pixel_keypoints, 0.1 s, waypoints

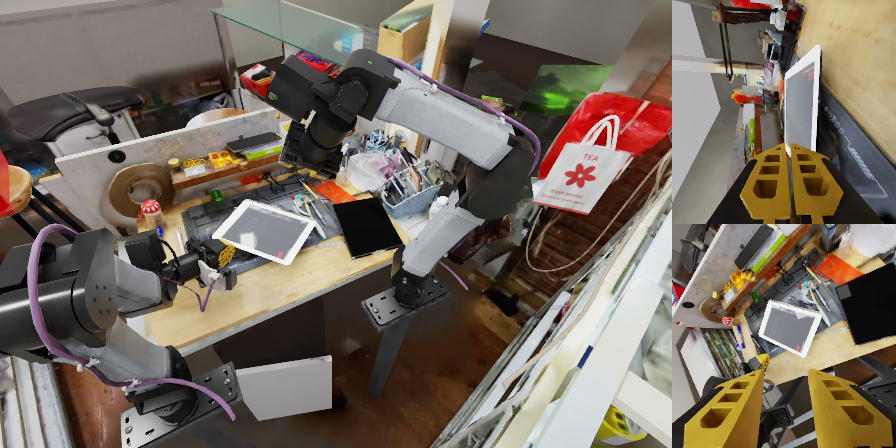R -68 -114 610, -38 22 90, 90 30 31, 40. L -254 59 744, 64 -33 69, -11 85 51, 0. Camera 682, 1 -69 -73

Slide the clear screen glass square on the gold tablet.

done
